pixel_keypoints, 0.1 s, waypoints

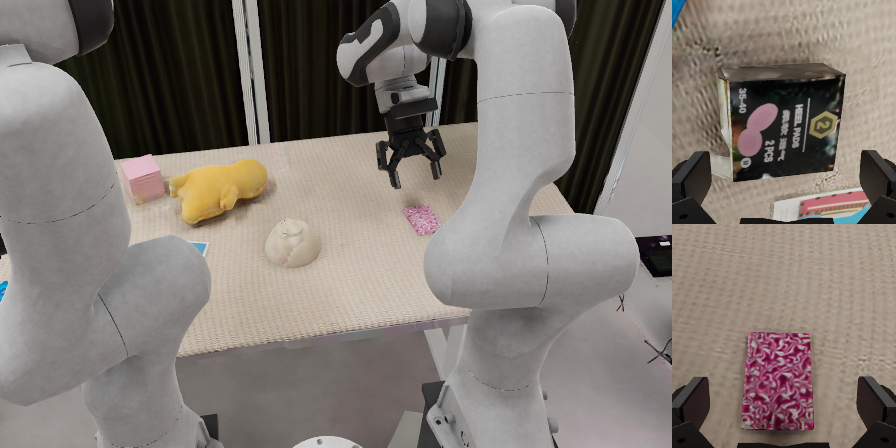R 170 -90 1287, 23 97 6, -93 24 -27, 85. L -482 55 1091, 18 55 81, 5 -83 55, 85. Camera 870, 0 -75 -66

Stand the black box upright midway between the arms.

R569377520603450520559467521 L204518532251532529233608532
